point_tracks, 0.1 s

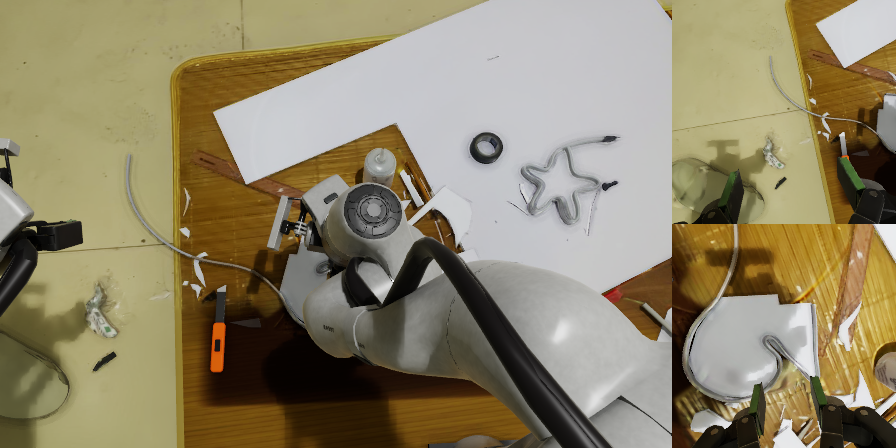R 1 49 1031, -12 19 97, 16 -97 21, 46. L -378 7 758, -3 -12 99, 100 -3 3, 88. Camera 1098, 0 -34 -94
0: (346.4, 241.3, 0.914)
1: (333.8, 271.1, 1.024)
2: (339.8, 233.8, 1.038)
10: (-14.7, 243.9, 0.639)
11: (80.4, 228.4, 0.759)
12: (-5.4, 231.3, 0.757)

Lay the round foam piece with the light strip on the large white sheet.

0: (338.9, 241.4, 0.936)
1: (329.9, 273.4, 1.045)
2: (332.2, 236.8, 1.060)
